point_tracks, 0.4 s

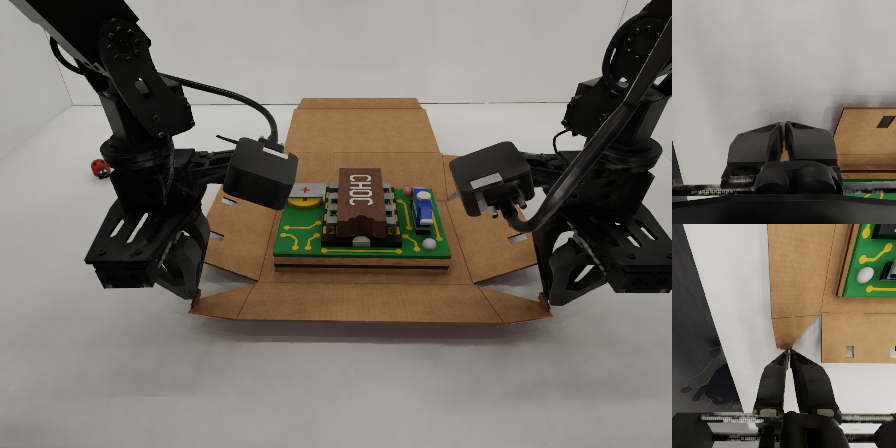R 204 57 370, 1 80 60, 2 -60 80, 0. L -140 53 378, 3 79 61, 2 -61 79, 0. Camera 320, -1 -80 -60
0: (614.7, 170.8, 0.298)
1: (566.5, 295.5, 0.362)
2: (557.1, 279.4, 0.378)
10: (144.2, 167.6, 0.305)
11: (187.9, 273.9, 0.386)
12: (181.0, 289.5, 0.370)

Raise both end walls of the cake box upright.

0: (670.9, 101.5, 0.308)
1: (608.0, 242.1, 0.360)
2: (596.0, 230.4, 0.377)
10: (96.5, 104.5, 0.322)
11: (153.6, 229.3, 0.389)
12: (144.2, 240.4, 0.371)
